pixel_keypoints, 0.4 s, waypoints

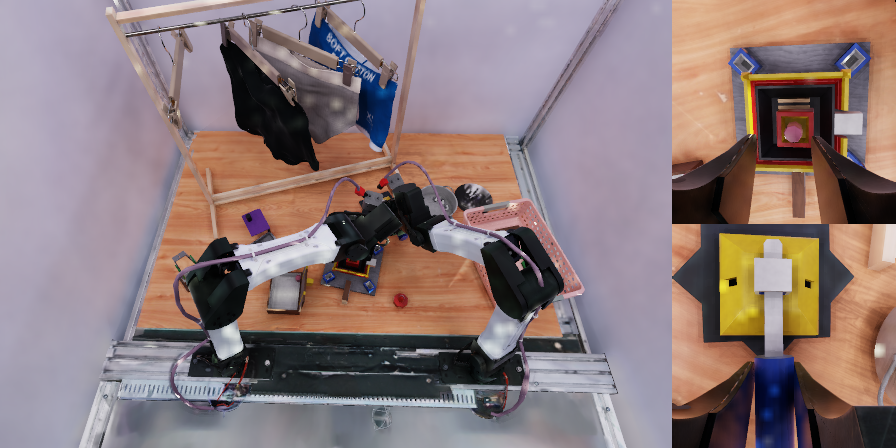R 167 -12 1063, -21 -27 94, 92 -39 9, 26. L 46 52 935, 7 -14 99, 96 26 -3, 39. Camera 956, -1 -51 -86

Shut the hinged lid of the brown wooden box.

R574512500554497501560492499 L503539463516546466499528470
